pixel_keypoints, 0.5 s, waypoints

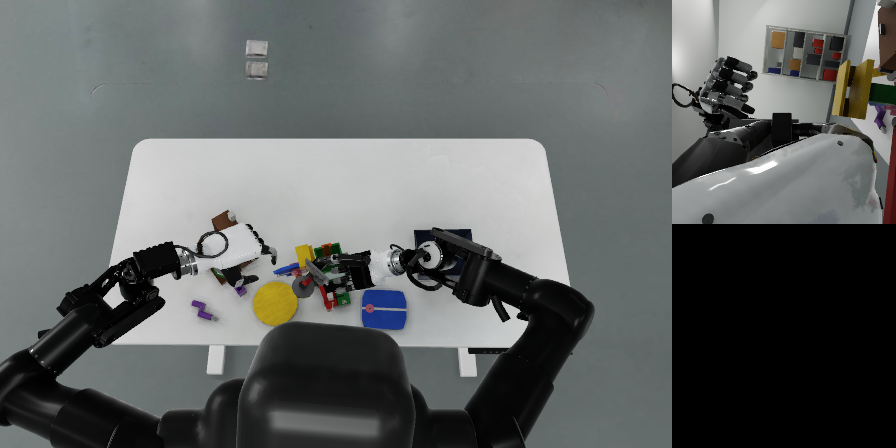R -40 83 1051, -99 -16 -3, -7 27 96, 15, tips -19 118 200, -20 161 220, -32 110 174, -53 115 167, -72 125 156. L -148 96 996, 51 57 64, 73 -68 2, 39, tips 30 110 190, 32 184 200, 39 126 149, 60 131 142, 82 135 135. Camera 1221, -2 -40 -92

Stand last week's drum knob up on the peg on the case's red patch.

R536570500482556508481559494t500500500m500500500 L421524443455568465424583466i500499500
